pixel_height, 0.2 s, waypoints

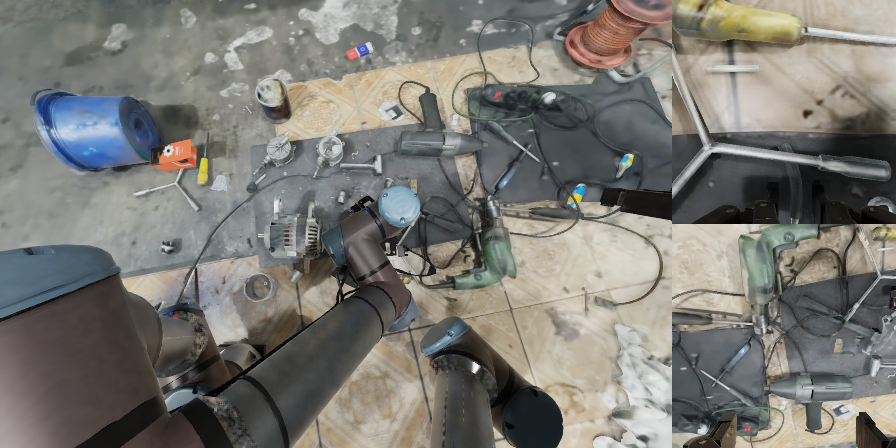R 414 312 112, -1 88 48, -100 -2 2, 88. L 113 720 127, 0 100 0, -100 0 -7, 27. Camera 739, -1 97 23, 100 1 0

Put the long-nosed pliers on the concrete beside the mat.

R636195427500500500460 L375236019500500500473
